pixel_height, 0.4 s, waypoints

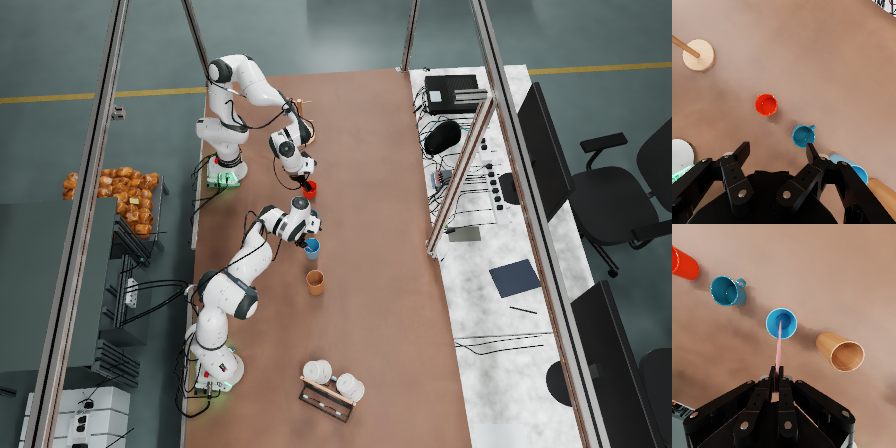R -177 2060 965, -9 100 -2, 55 4 -84, 8. L -163 2026 1254, 13 98 12, 67 0 -74, 89. Camera 2271, 0 89 46, 100 0 0

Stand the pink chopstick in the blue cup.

R299244189498501495492 L302185245499500500501
